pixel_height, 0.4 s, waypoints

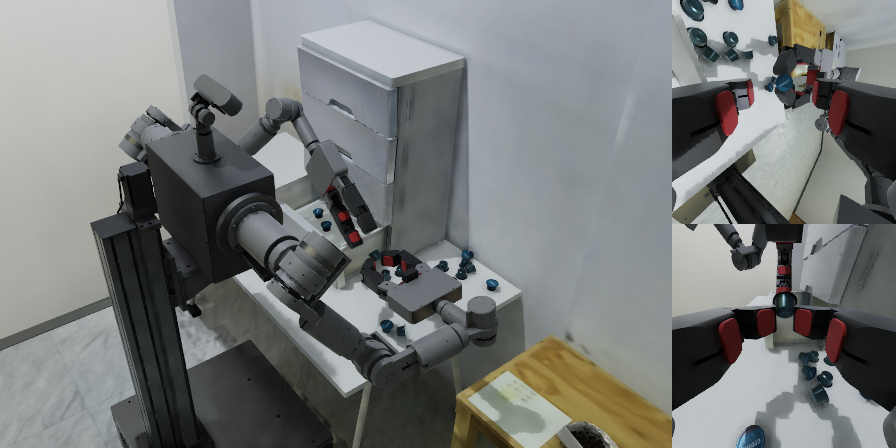R 112 1146 1485, -54 13 83, 84 -6 55, 3. L 76 1089 1534, 46 59 -66, 22 -80 -55, 106. Camera 1316, 0 56 83, 100 0 0

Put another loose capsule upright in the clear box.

R374260171500500500497 L363236227501499500499
